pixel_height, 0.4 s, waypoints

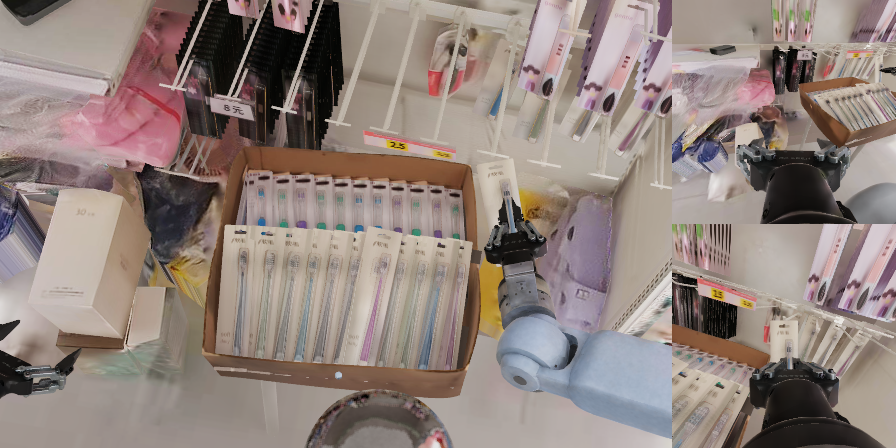R 275 1220 637, 3 33 94, 97 -25 6, 10. L -410 1183 403, 34 60 72, 91 -2 -41, 103. Camera 1950, 0 90 44, 100 0 0

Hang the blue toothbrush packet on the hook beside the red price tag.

R508195741500500500490
